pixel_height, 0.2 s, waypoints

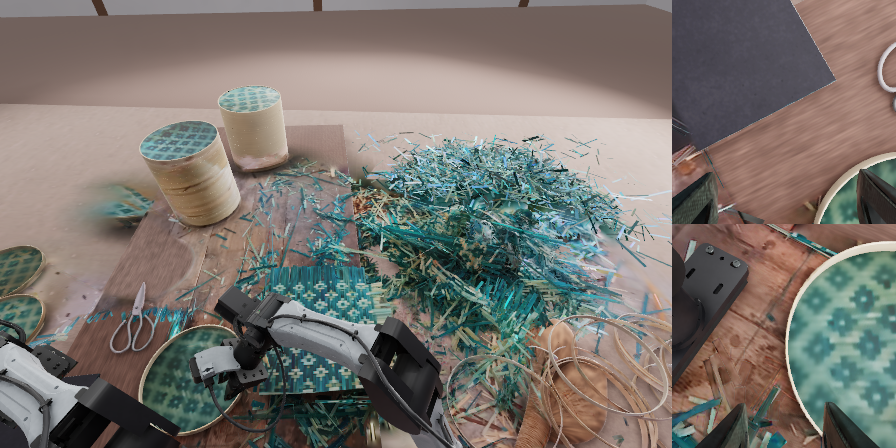R -230 708 226, -53 76 -37, -55 2 83, 37. L -563 654 208, -38 91 16, 39 0 92, 71. Camera 847, 0 71 70, 100 1 0

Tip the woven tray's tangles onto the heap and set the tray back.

done
